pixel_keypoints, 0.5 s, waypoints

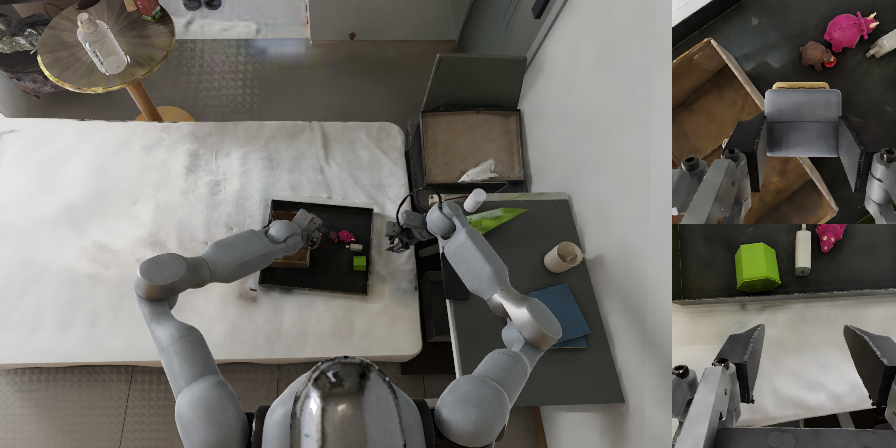R 180 62 1398, -41 26 88, 15 -93 34, 54. L -77 43 1419, 24 2 97, 78 59 -21, 41. Camera 1451, 1 -41 -91

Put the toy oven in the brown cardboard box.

R572515500551544499554510501 L453498508471506508459493506
